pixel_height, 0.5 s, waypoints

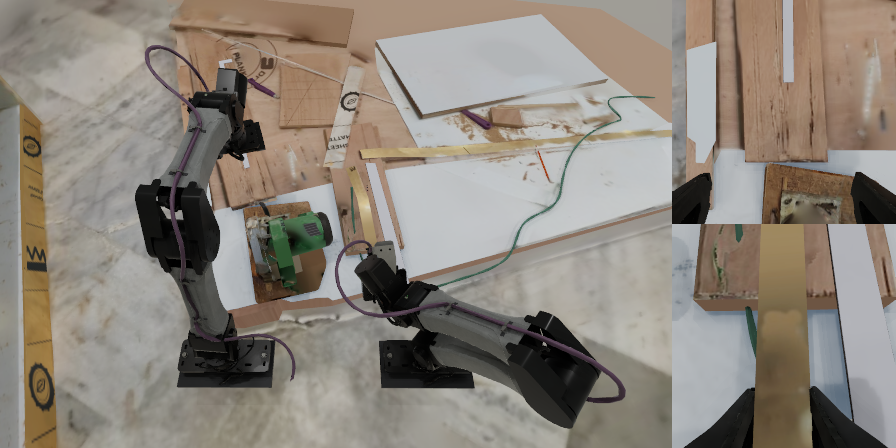R 119 855 346, -8 75 65, 99 -1 13, 28. L -230 698 608, -14 90 41, 95 2 30, 77. Camera 903, 2 87 49, 100 -2 0

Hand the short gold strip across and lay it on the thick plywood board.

R377276030503503501481 L236147212502500500499
